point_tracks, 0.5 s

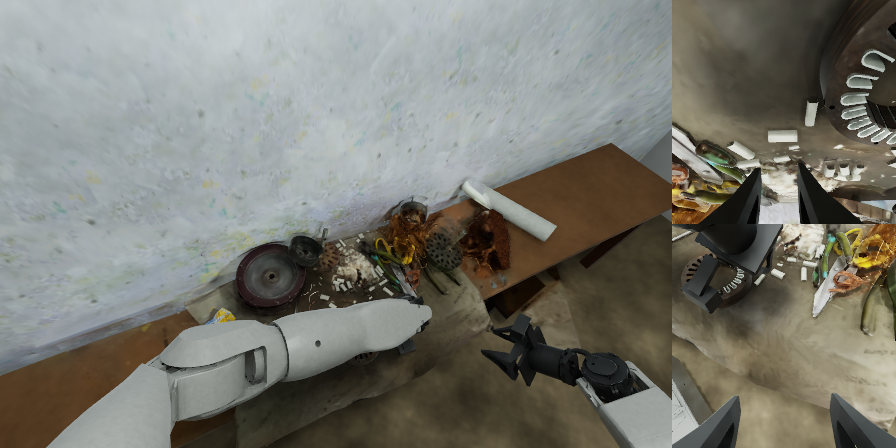R 353 269 749, -58 -1 81, 64 -62 45, 55. L 142 243 924, -11 23 97, -96 23 -16, 22. Base. Camera 958, -1 -60 -80
0: (551.4, 361.5, 0.651)
1: (485.1, 356.5, 0.732)
2: (499.4, 330.5, 0.766)
10: (399.7, 312.5, 0.808)
11: (379.9, 313.2, 0.921)
12: (394.0, 309.1, 0.928)
base: (0.000, 0.000, 0.000)

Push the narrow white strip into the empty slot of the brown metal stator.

10: (398.4, 314.8, 0.811)
11: (378.3, 314.8, 0.924)
12: (392.8, 310.5, 0.931)
